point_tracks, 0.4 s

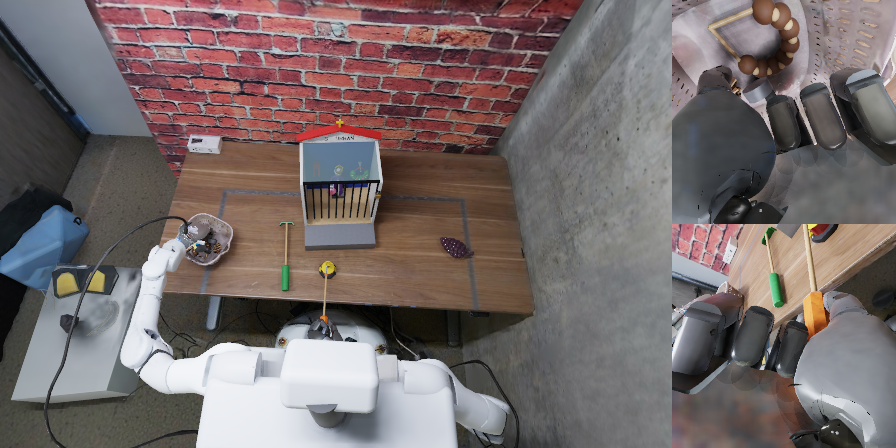R -42 341 1363, 3 -50 86, 100 5 -1, 25, tips -19 -139 247, -17 -173 247, -3 -137 150, 18 -140 143, 34 -152 127. L -504 79 1547, -2 46 89, -13 -88 45, 45, tips -50 138 239, -48 192 239, -19 146 142, 0 151 132, 19 159 122. Camera 1457, 2 -46 -89
0: (321.8, 348.5, 1.259)
1: (317.6, 321.4, 1.363)
2: (330.4, 322.1, 1.363)
3: (-0.019, -0.139, 0.247)
4: (-0.017, -0.173, 0.247)
5: (-0.003, -0.137, 0.150)
6: (0.018, -0.140, 0.143)
7: (0.034, -0.152, 0.127)
10: (200.1, 230.6, 1.441)
11: (209.0, 236.7, 1.562)
12: (208.7, 251.5, 1.533)
13: (-0.050, 0.138, 0.239)
14: (-0.048, 0.192, 0.239)
15: (-0.019, 0.146, 0.142)
16: (0.000, 0.151, 0.132)
17: (0.019, 0.159, 0.122)

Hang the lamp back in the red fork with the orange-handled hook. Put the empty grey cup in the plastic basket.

0: (321.9, 348.5, 1.259)
1: (321.1, 321.6, 1.363)
2: (326.9, 321.9, 1.363)
10: (200.1, 229.7, 1.437)
11: (209.0, 235.3, 1.559)
12: (208.7, 251.0, 1.529)
